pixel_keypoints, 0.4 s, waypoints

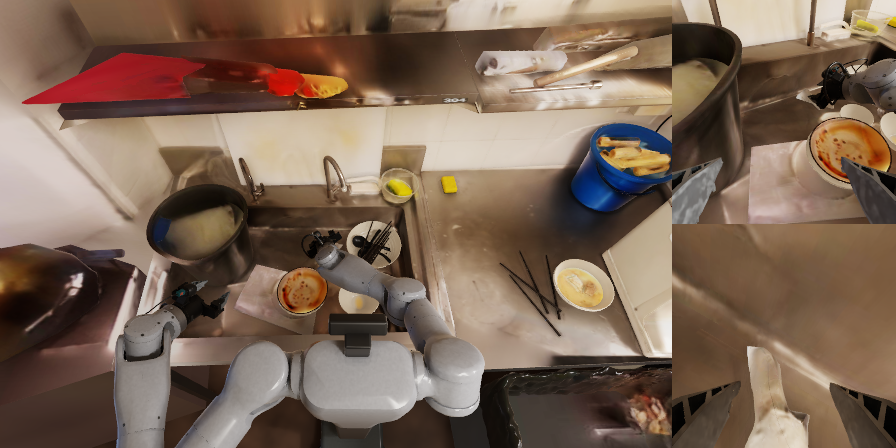R -56 49 1459, -14 -34 93, 85 -52 -6, 58. L -344 188 1047, 36 -33 87, 91 32 -26, 78. Camera 1302, -3 -55 -83

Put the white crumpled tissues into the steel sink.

R489537500476528500495511500
